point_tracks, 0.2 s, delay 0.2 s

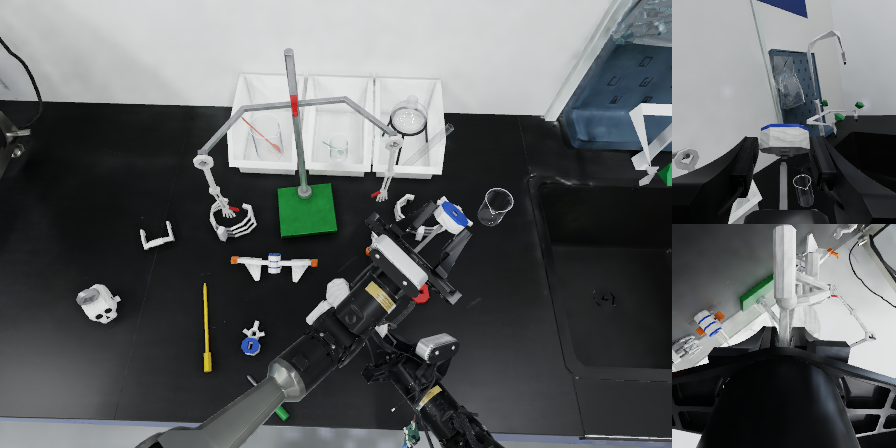R 65 181 730, -56 -60 58, -71 -1 -70, 8. L 152 0 611, 71 -70 12, 71 69 -13, 43. Camera 839, 0 -47 -88
0: (423.6, 391.0, 0.660)
1: (380.5, 331.1, 0.740)
2: (369.6, 333.8, 0.720)
10: (384.8, 285.0, 0.596)
11: (461.1, 239.5, 0.607)
12: (427.9, 208.4, 0.615)

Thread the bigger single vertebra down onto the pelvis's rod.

0: (423.7, 391.0, 0.661)
1: (379.1, 331.4, 0.737)
2: (371.3, 333.3, 0.723)
10: (380.4, 287.1, 0.600)
11: (444.9, 231.3, 0.614)
12: (434.4, 221.4, 0.616)
